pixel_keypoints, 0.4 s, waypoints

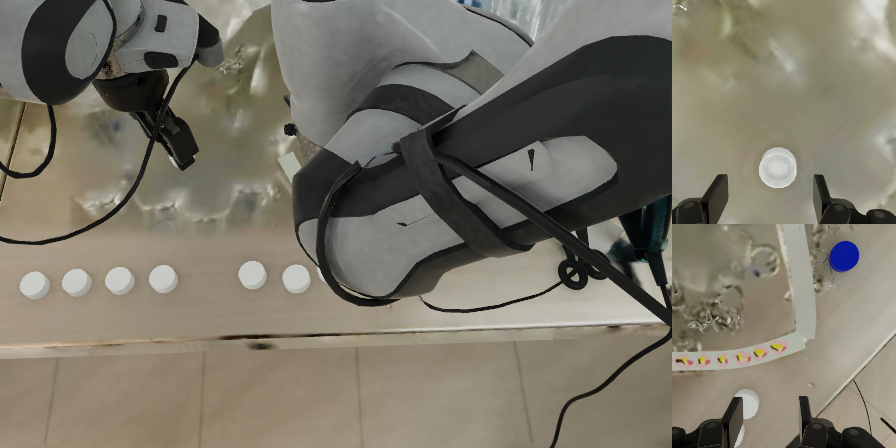R 33 17 686, 10 47 88, 65 64 -42, 45. L -206 -96 836, 10 47 88, 67 62 -40, 66. Camera 700, -10 -47 -88

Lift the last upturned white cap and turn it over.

R524432500510492502556558499 L311299517366422513324360515
